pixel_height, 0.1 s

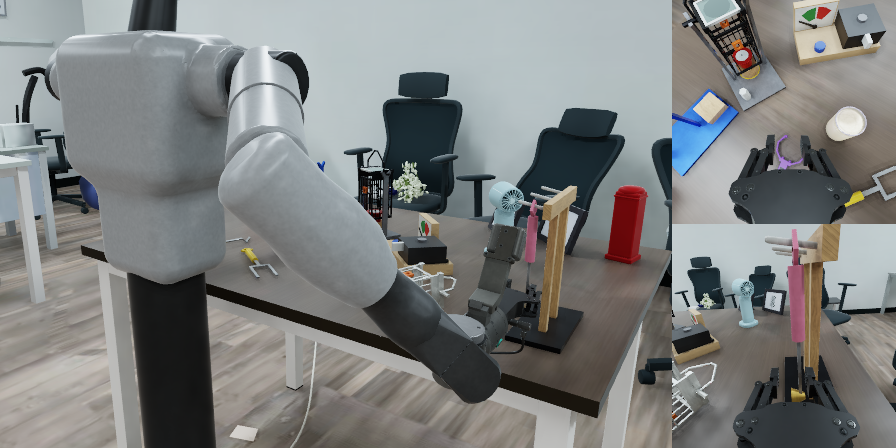R 287 327 842, 55 0 83, 83 4 -55, 31. L -99 259 1355, 73 68 6, -1 9 -100, 31. Camera 417, 0 26 97, 100 0 0

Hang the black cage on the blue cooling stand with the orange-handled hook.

R517291091500500500501 L281193135499493492501
